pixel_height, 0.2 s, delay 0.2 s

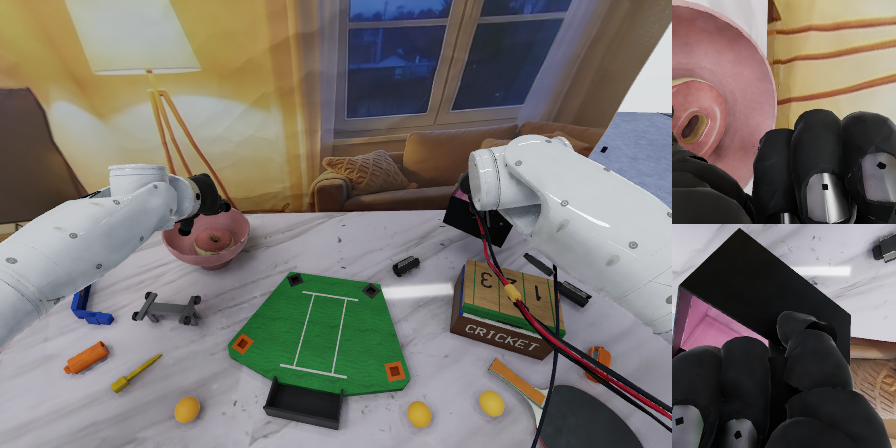R 269 407 458, 3 100 3, -64 4 -77, 0, tips -45 -124 185, -36 -130 189, -50 -116 104, -25 -109 113, -14 -106 107. L -334 459 536, -56 76 32, 49 0 87, 85, tips -53 87 213, -40 192 218, -23 116 122, -2 110 119, 11 106 111. Camera 619, -1 69 72, 100 2 0

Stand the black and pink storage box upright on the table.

R480227158499510502500t500500500 L195208161500500500502t501500500i501499500
